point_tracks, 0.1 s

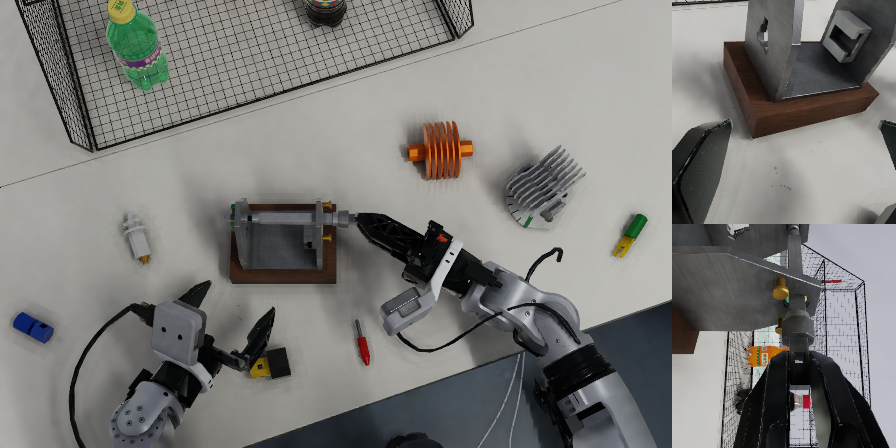R 30 -2 851, -87 -48 15, 0 -30 -95, 10. L -112 88 884, 47 -68 56, 88 32 -35, 82. Camera 917, 0 -31 -95
0: (463.6, 276.5, 0.833)
1: (363.8, 226.4, 0.865)
2: (364.7, 217.8, 0.836)
10: (172.9, 388.2, 0.817)
11: (274.9, 319.0, 0.866)
12: (198.8, 286.6, 0.901)

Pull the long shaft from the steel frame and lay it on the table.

0: (474.3, 276.6, 0.832)
1: (374.8, 224.0, 0.860)
2: (375.7, 218.2, 0.841)
